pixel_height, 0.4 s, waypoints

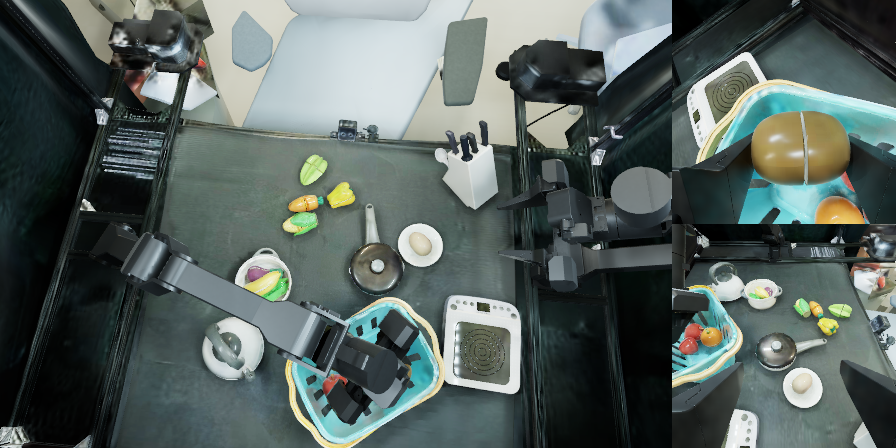R 266 628 193, -81 58 7, 9 -1 100, 69. L 104 769 -24, 63 73 -24, -59 26 -77, 54. Camera 928, 0 95 31, 100 0 0

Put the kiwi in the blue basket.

R506230301500500500499 L394375123502500506493
